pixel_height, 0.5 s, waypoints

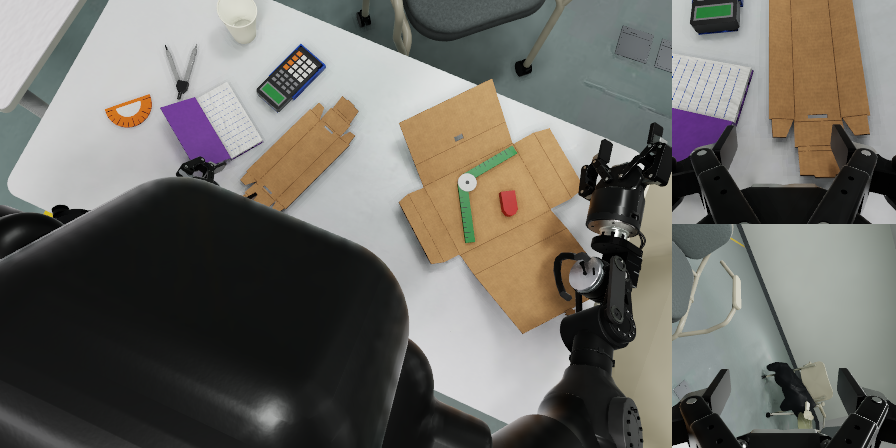R 476 825 286, 32 11 94, 39 -92 -2, 87. L -184 980 244, 39 79 48, 70 8 -71, 79. Camera 1047, 0 99 16, 100 0 0

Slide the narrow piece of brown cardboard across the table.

L244202056487498499497
